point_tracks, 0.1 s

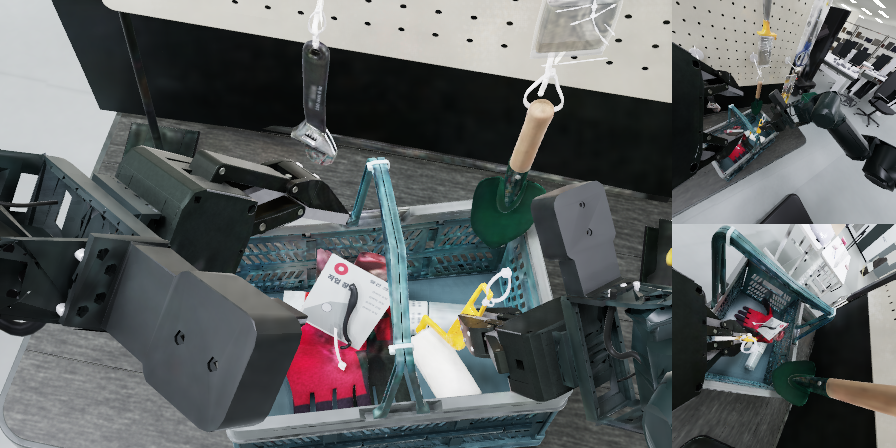R 123 90 816, -48 -3 88, 84 -30 45, 6. L -20 21 536, 64 10 76, -38 90 20, 60. Camera 911, 0 -52 -86
0: (577.3, 349.7, 0.711)
1: (467.5, 334.1, 0.811)
2: (490.5, 323.6, 0.822)
10: (130.1, 243.0, 0.444)
11: (275.0, 323.9, 0.544)
12: (328.0, 197.2, 0.528)

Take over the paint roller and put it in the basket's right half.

0: (571.3, 352.0, 0.725)
1: (469.9, 339.2, 0.827)
2: (487.8, 331.3, 0.836)
10: (130.2, 243.0, 0.444)
11: (274.8, 323.8, 0.544)
12: (327.8, 196.6, 0.528)
